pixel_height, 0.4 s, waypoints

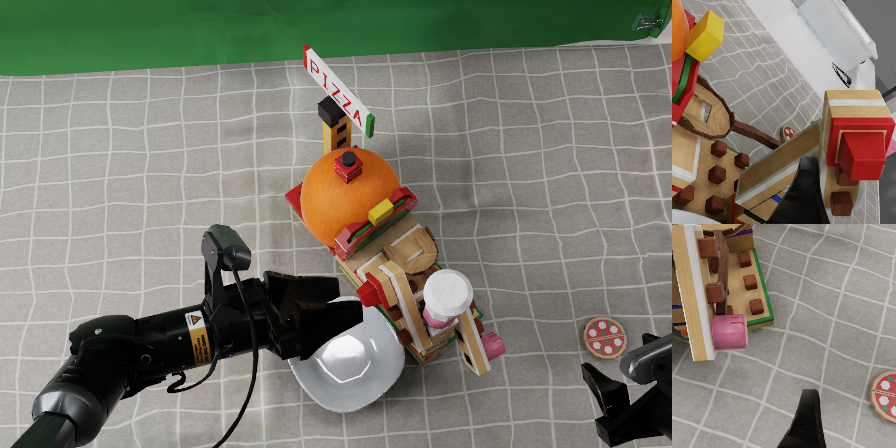R 280 760 168, -29 71 64, 91 0 41, 64. L 1 746 227, 94 19 30, 34 -72 -60, 57. Camera 929, 0 92 38, 100 0 0

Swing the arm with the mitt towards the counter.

L338296183500499501501
